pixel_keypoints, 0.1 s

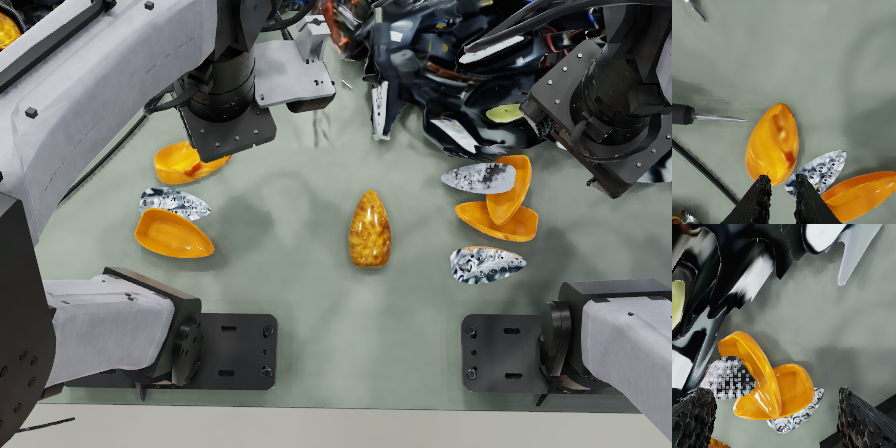R 203 -62 626, 2 25 97, 67 72 -20, 57. L -106 -86 668, -13 24 96, 38 91 -17, 14. Camera 704, -4 -22 -97

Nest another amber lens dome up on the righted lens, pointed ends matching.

R785304500701342501771442499 L381274500390382501379338499
